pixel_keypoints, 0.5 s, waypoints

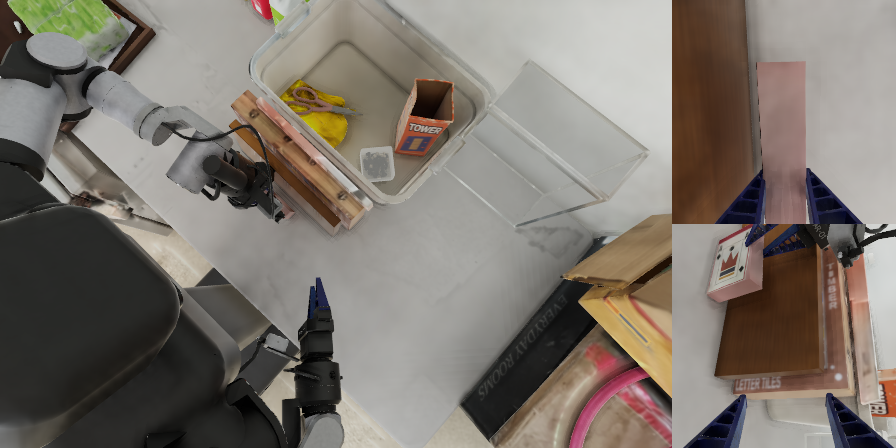R -46 135 823, -13 -88 46, 27 -48 -84, 53. L -171 -69 949, 28 22 93, -69 72 4, 27. Camera 1019, 0 -13 -99

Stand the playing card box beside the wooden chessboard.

R485677500475600497483585503 L409435503426469504440445502
